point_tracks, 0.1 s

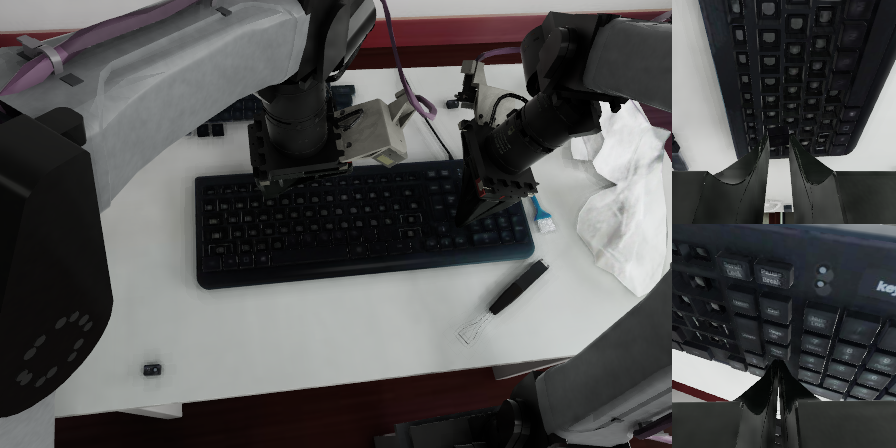R 159 -12 600, -42 40 81, 90 6 43, 0. L -72 -46 549, 1 42 91, 15 89 -42, 14. Camera 558, 8 -41 -91
0: (533.4, 167.0, 0.503)
1: (455.3, 213.8, 0.596)
2: (467.7, 214.9, 0.604)
10: (258.3, 120.0, 0.441)
11: (275.7, 197.3, 0.542)
12: (272.8, 171.9, 0.556)

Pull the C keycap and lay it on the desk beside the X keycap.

0: (530.0, 182.4, 0.511)
1: (454.5, 229.0, 0.603)
2: (466.8, 230.0, 0.611)
10: (227.9, 69.6, 0.469)
11: (251.6, 146.9, 0.574)
12: (249.9, 127.4, 0.585)
